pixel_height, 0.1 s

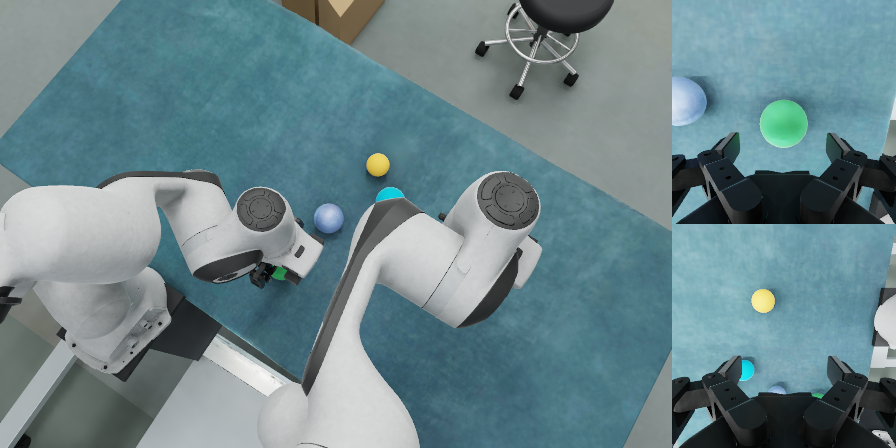R 184 949 207, -1 100 1, -54 1 -84, 85. L -106 1172 261, 0 100 0, -52 0 -85, 85. Camera 1264, 0 96 27, 100 0 0

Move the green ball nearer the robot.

L281261066500500500500
